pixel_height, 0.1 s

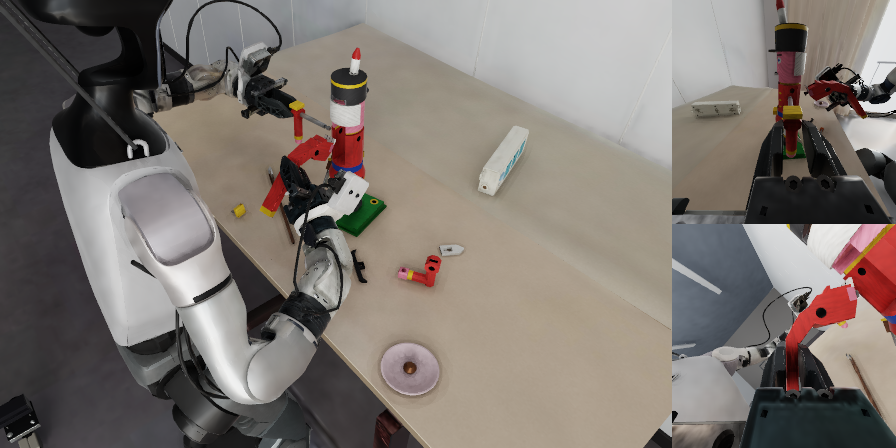R -71 455 614, -40 -34 85, 49 71 51, 11. L -76 460 779, 76 1 -65, -65 0 -76, 19. Camera 624, 0 69 73, 100 0 0

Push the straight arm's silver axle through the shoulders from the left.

R289164169500500500489 L294107172501500497487
